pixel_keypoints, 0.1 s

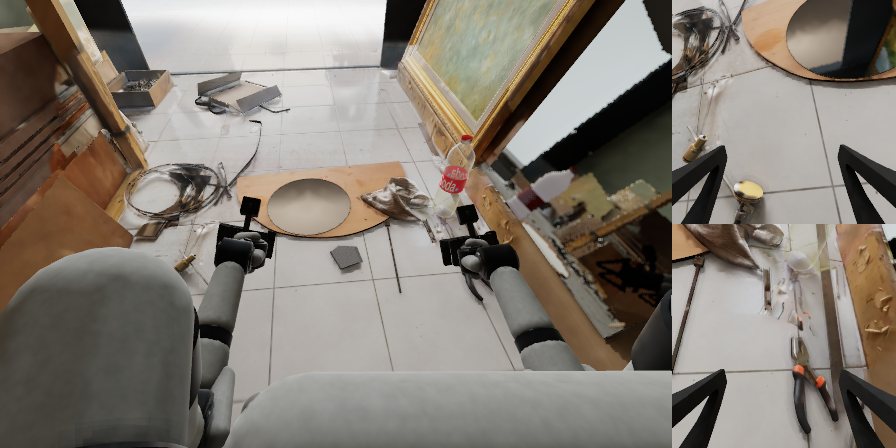R 342 58 815, 13 -6 99, 97 -19 -14, 89. L -231 36 804, -16 -10 98, 97 18 17, 89. Base. Camera 800, 0 -69 -72

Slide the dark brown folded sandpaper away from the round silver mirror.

B509503496
